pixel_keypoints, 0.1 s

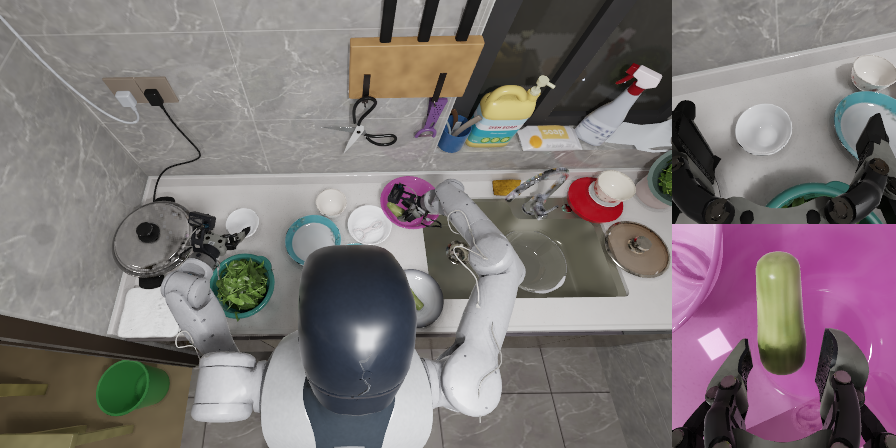R 253 -43 1294, -42 17 89, 46 -81 37, 57. L -326 -6 1048, 26 -72 65, 96 22 -14, 121. Camera 1401, -1 -43 -90

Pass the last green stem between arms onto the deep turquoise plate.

R584475510562490515566479503
